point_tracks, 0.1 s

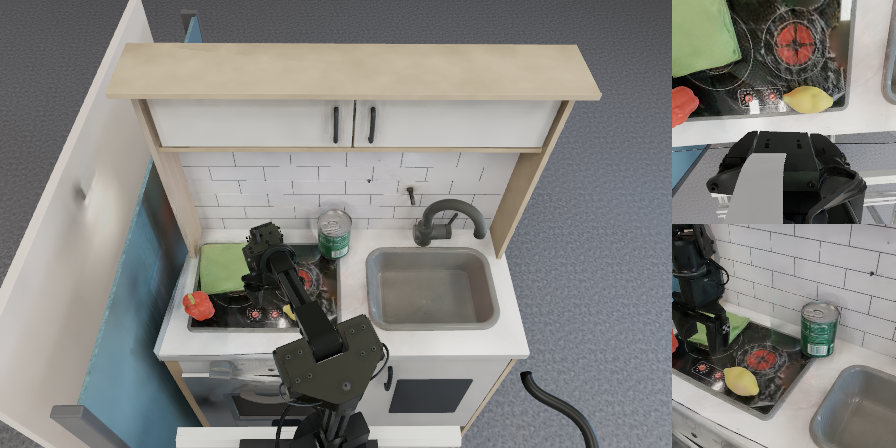R -98 121 850, 2 64 76, 100 3 -5, 51. Camera 857, 1 -61 -79
0: (267.4, 253.8, 0.758)
1: (255.0, 296.9, 0.852)
2: (298.2, 298.4, 0.848)

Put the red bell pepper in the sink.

0: (260.1, 253.5, 0.759)
1: (248.1, 297.0, 0.852)
2: (291.4, 297.3, 0.850)
